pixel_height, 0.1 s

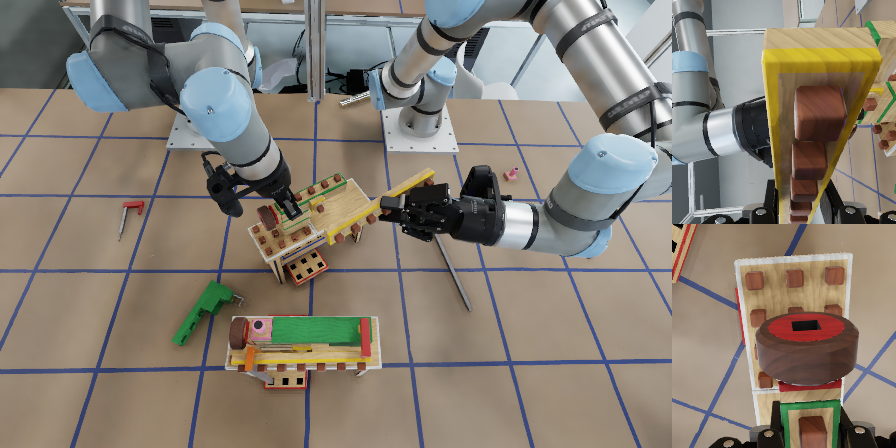R -68 555 358, 21 97 14, -52 -1 86, 32. L 105 443 286, -98 9 18, 8 100 -5, 31. Camera 809, 4 87 50, 100 -4 0

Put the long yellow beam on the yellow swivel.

R292207253500500500468 L389222354503503506469
